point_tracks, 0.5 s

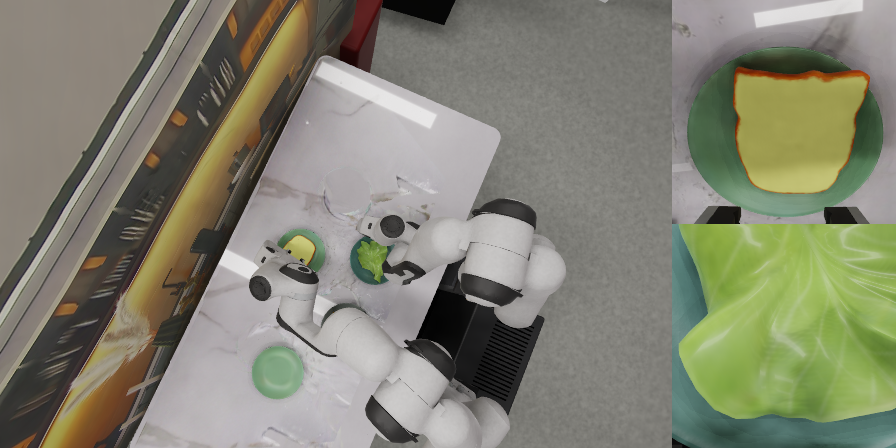R 169 44 1349, 3 13 99, -94 -33 7, 76. L -137 110 1244, 22 -20 96, -83 -56 7, 39. Camera 1361, 0 -10 -99
0: (386.4, 232.7, 1.230)
1: (395.5, 240.7, 1.346)
2: (370.2, 231.9, 1.352)
10: (281.9, 268.7, 1.129)
11: (287.4, 252.2, 1.246)
12: (302.1, 262.3, 1.242)

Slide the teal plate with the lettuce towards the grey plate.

0: (388.0, 234.1, 1.222)
1: (396.5, 241.7, 1.339)
2: (370.8, 232.0, 1.344)
10: (282.3, 268.9, 1.129)
11: (287.6, 252.4, 1.246)
12: (302.4, 262.6, 1.242)
